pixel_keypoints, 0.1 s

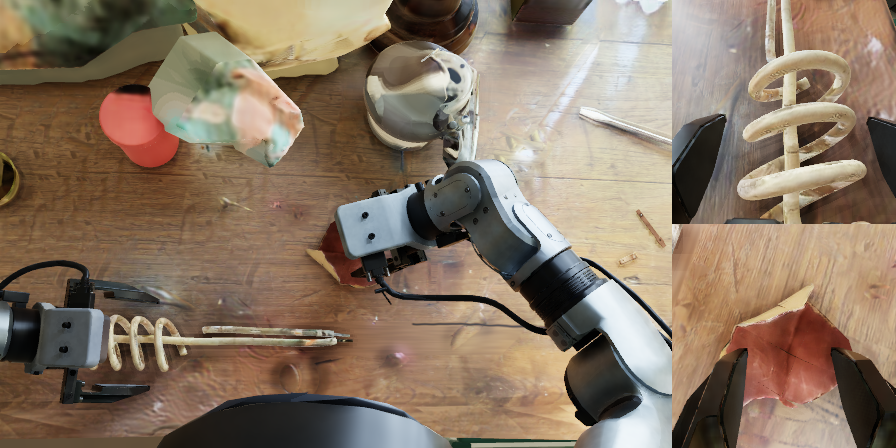R 19 27 686, -63 32 70, -27 -94 19, 46. L -196 123 647, 77 19 61, -6 97 -22, 82. Camera 689, 6 -21 -98

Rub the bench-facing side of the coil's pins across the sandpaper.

R599484505526582504511503505 L183665500303756500315605500
